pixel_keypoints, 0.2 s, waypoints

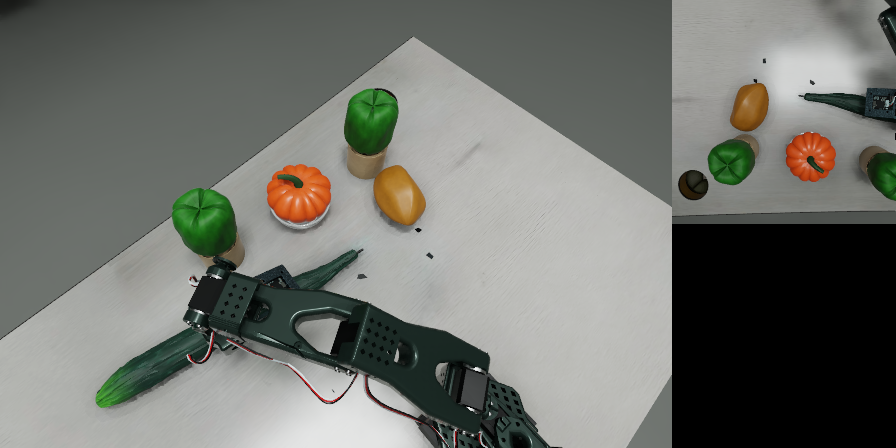R -134 128 529, -11 43 90, 55 78 -31, 34. Camera 553, 2 -45 -89

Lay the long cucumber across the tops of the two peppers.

R375611483380627485400678488
